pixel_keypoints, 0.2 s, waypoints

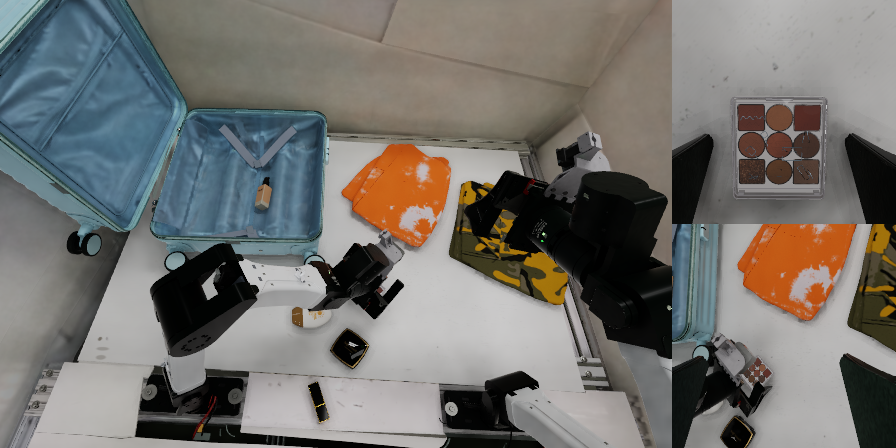R 260 -16 583, -15 -51 85, 94 18 27, 95. L 78 154 878, 48 2 88, 68 63 -39, 94. Camera 840, 2 -54 -84

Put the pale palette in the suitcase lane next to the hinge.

R707550500630475500688495500 L508608504548625502514572505
